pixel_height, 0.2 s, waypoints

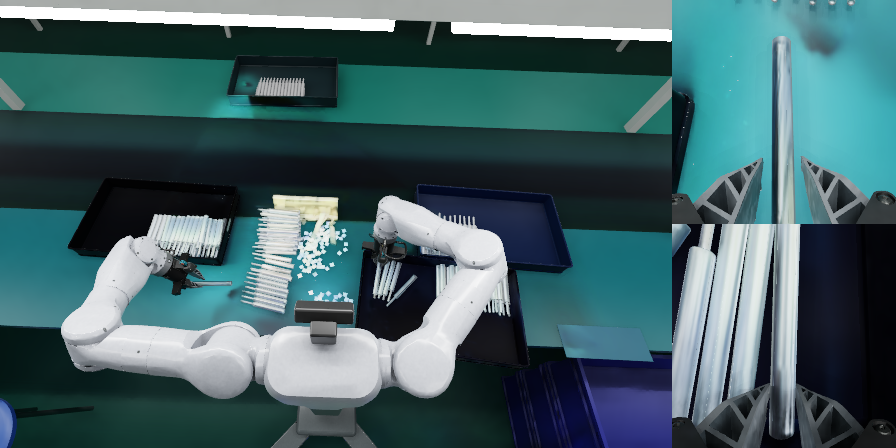R 173 1104 506, -3 98 -21, -98 1 19, 15. L -447 1114 435, 46 89 1, 2 0 -100, 26. Camera 1130, 1 85 52, 100 -2 0

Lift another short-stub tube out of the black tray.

R380262045500500500485 L197281040500500500510
